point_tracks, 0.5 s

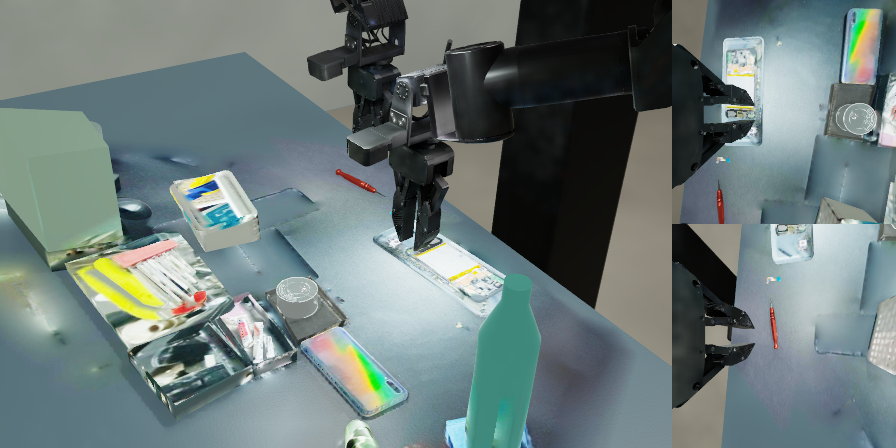R 63 -135 1474, -1 84 54, -59 -44 67, 27. L 119 20 1253, -3 85 52, -62 -43 66, 27. Camera 733, 1 -84 -54
0: (373.3, 87.1, 1.408)
1: (379.3, 154.1, 1.458)
2: (362.9, 144.1, 1.490)
10: (420.2, 167.8, 1.190)
11: (403.5, 230.5, 1.268)
12: (424.5, 244.0, 1.237)

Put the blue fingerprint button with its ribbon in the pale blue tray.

0: (380.4, 98.2, 1.384)
1: (386.4, 166.0, 1.433)
2: (369.8, 155.9, 1.464)
10: (453.2, 182.1, 1.153)
11: (433.3, 246.5, 1.230)
12: (455.4, 260.6, 1.199)
